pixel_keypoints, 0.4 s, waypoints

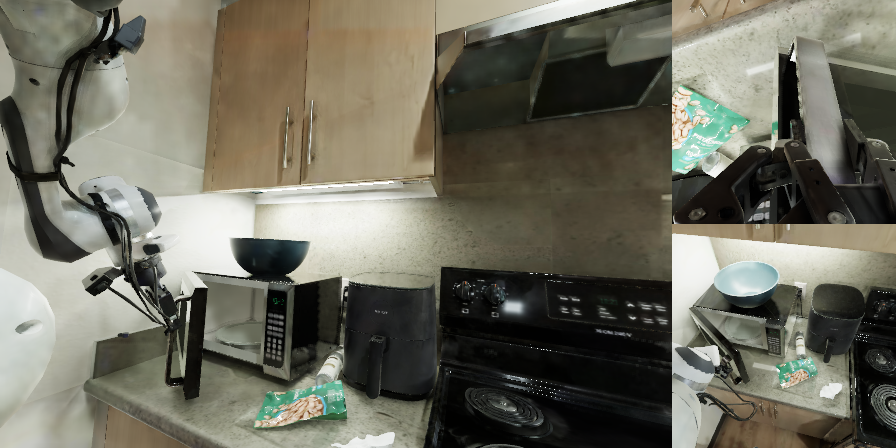R -385 232 636, 29 93 25, -71 3 71, 33. Camera 391, 4 -100 8

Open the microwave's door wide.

R303577489330650472322640500
